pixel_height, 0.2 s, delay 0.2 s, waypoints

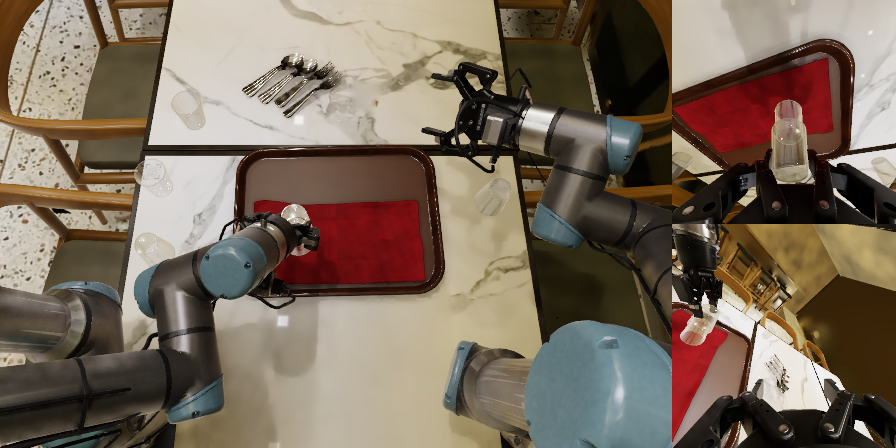R 161 699 483, -77 39 51, 10 -71 70, 88. L -81 847 316, 17 83 53, -96 1 29, 53. Camera 978, 0 94 35, 100 0 0

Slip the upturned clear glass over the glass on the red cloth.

R429103279500500500499 L294226112501500499460
